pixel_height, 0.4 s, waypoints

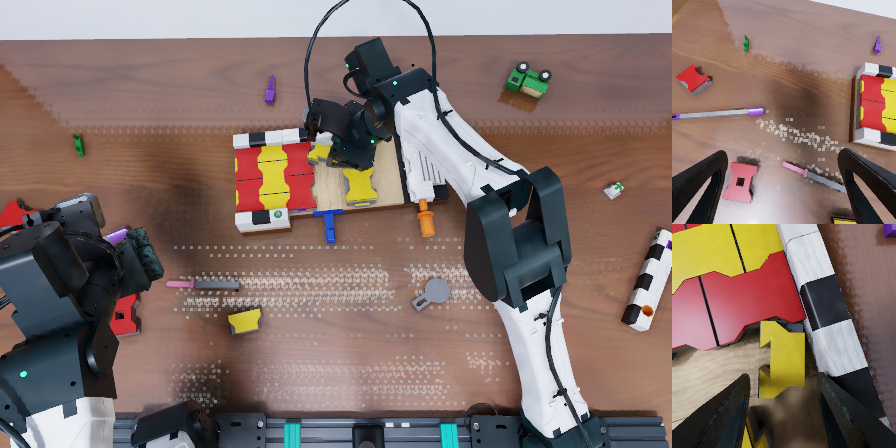R -19 735 415, -50 86 11, 19 -1 98, 47. L -308 582 191, -24 69 68, 94 1 33, 80. Camera 794, -2 93 35, 100 2 0

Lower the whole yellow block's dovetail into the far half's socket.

R333156052498503499499 L112247212500500500499
